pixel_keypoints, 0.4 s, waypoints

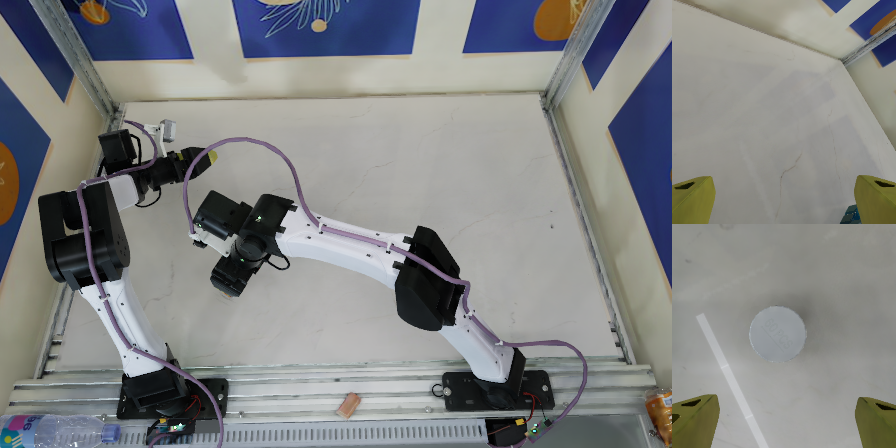R -187 82 917, -36 34 87, 41 -78 48, 68. L -284 -146 1056, 77 -35 53, 57 1 -82, 69. Camera 956, -2 -50 -86

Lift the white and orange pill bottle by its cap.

R405540505384590511408538504 L317422497378393492363399498
